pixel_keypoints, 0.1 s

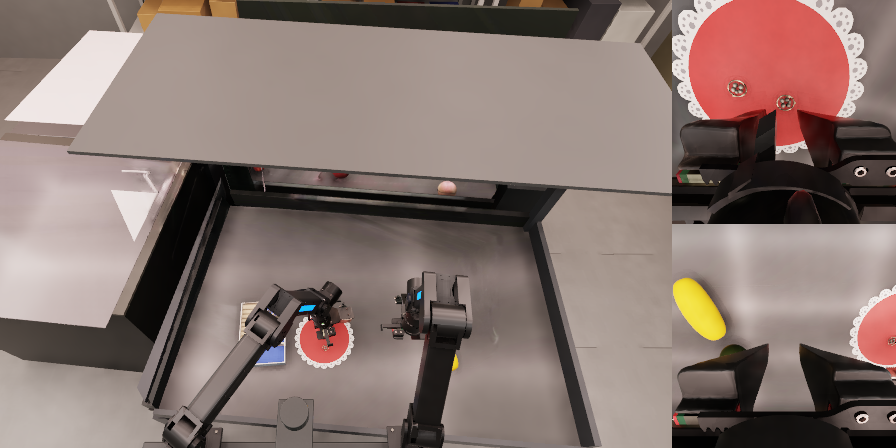R 211 336 1172, -2 59 81, -100 -2 -2, 30. L -34 357 1340, 13 55 83, -25 -79 56, 30. Camera 1344, 2 -57 -82

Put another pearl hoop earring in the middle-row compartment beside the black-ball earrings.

R578645500580668500560668500 L485637500489643503493668499
